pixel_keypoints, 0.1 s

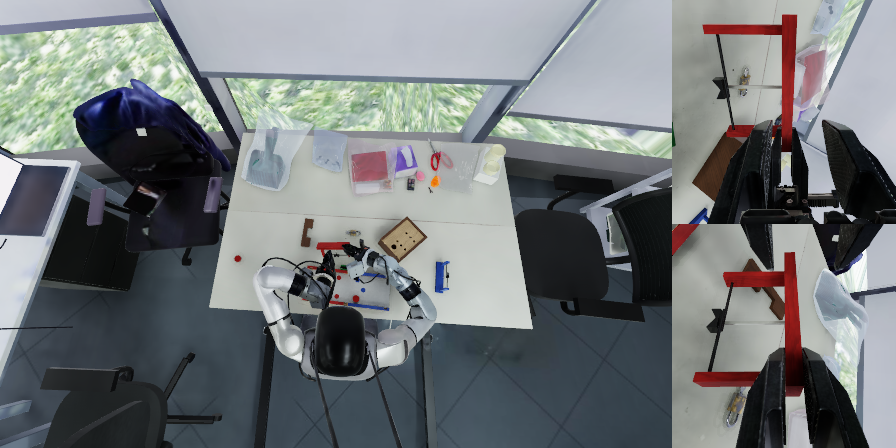R 32 86 1010, -78 -28 56, -19 -74 -64, 10. L -18 113 984, 18 -67 71, -20 -74 -65, 33. Camera 1122, 1 -32 -95

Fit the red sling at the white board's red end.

R538550491510534487509528493 L488584506494537507496549501
